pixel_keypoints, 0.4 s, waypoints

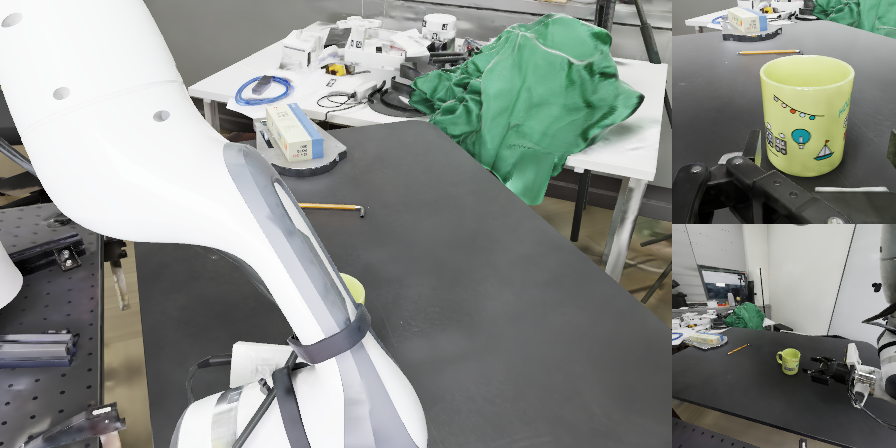R -8 146 739, 8 -37 93, 100 7 -6, 88. Camera 585, 0 -85 -53

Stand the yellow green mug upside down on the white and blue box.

R488708630456629612535633613
